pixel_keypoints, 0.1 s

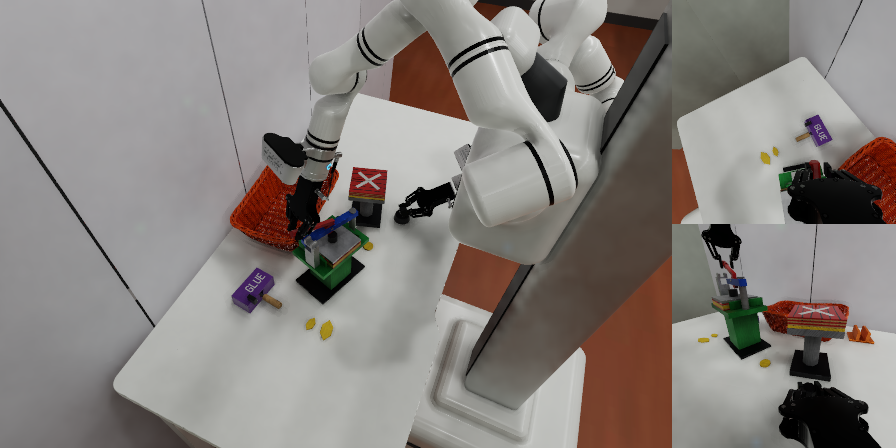R 183 -39 1170, -89 37 27, -12 -76 64, 21. L -80 13 882, -27 76 59, -58 -62 53, 24. Camera 912, 0 -64 -77

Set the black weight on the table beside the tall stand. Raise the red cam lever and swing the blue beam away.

R609455503567486506564474499 L468423520450481525454500526
